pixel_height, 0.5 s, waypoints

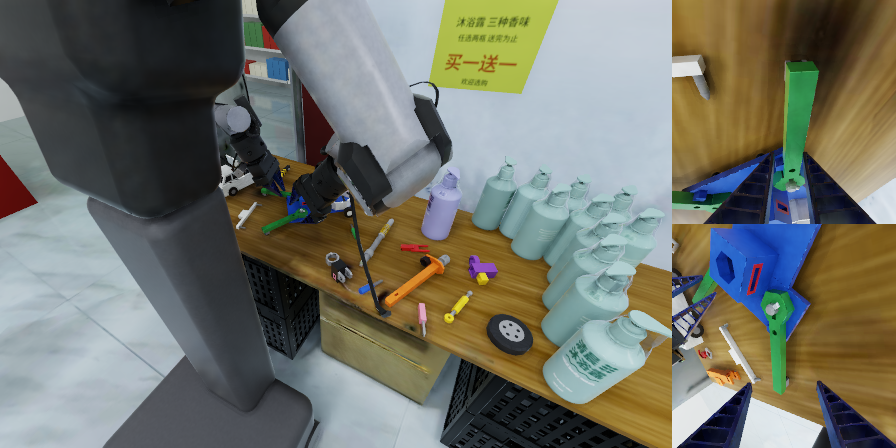R -104 507 657, -50 78 37, 51 61 -60, 59. L -180 551 826, 35 93 8, 22 -17 96, 27. Camera 585, 1 64 77, 100 -1 0

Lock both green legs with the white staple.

R298212078499500500501 L279189064526531495502
